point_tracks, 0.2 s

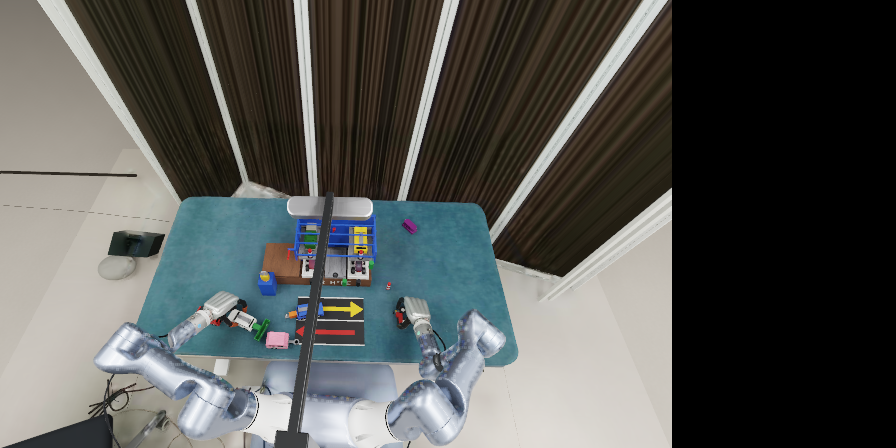R 230 338 1282, -67 39 63, 6 -82 58, 62, tips -26 87 119, -39 137 135, -34 77 77, -48 82 64, -65 80 58. L -343 335 1255, 45 67 59, 43 -74 52, 41, tips -5 95 121, 12 126 148, 13 82 72, 32 78 72, 49 80 66. Camera 1273, 0 -57 -82
0: (426.3, 308.5, 1.207)
1: (399.4, 327.6, 1.258)
2: (398.5, 305.9, 1.305)
3: (-0.026, 0.087, 0.119)
4: (-0.039, 0.137, 0.135)
5: (-0.034, 0.077, 0.077)
6: (-0.048, 0.082, 0.064)
7: (-0.065, 0.080, 0.058)
10: (218.3, 299.5, 1.185)
11: (244.8, 310.4, 1.271)
12: (235.1, 325.4, 1.239)
13: (-0.005, 0.095, 0.121)
14: (0.012, 0.126, 0.148)
15: (0.013, 0.082, 0.072)
16: (0.032, 0.078, 0.072)
17: (0.049, 0.080, 0.066)

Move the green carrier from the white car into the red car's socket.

0: (426.7, 307.5, 1.204)
1: (399.8, 327.1, 1.256)
2: (398.8, 303.6, 1.306)
3: (-0.026, 0.088, 0.119)
10: (218.0, 298.3, 1.178)
11: (243.6, 311.0, 1.261)
12: (236.0, 322.7, 1.237)
